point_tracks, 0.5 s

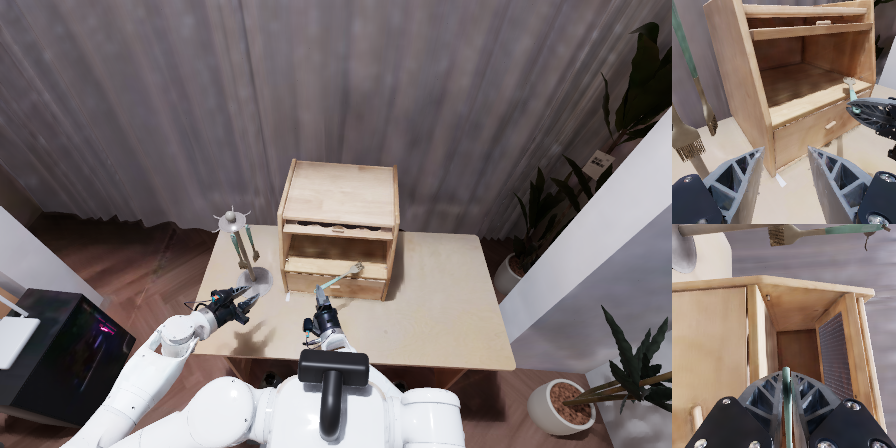R -55 219 1107, -30 -72 62, 9 -67 -73, 7. L -262 218 1034, 57 -31 76, 78 49 -39, 33. Camera 1198, 2 -64 -77
0: (329.8, 321.4, 1.033)
1: (319.3, 291.1, 1.117)
2: (319.7, 286.9, 1.098)
10: (220.4, 313.3, 0.942)
11: (258.3, 298.5, 1.024)
12: (246.7, 288.9, 1.044)

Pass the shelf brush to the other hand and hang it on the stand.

0: (338.0, 334.4, 0.979)
1: (325.0, 302.4, 1.064)
2: (326.5, 298.8, 1.051)
10: (220.4, 313.2, 0.942)
11: (258.4, 298.5, 1.023)
12: (246.6, 288.7, 1.044)
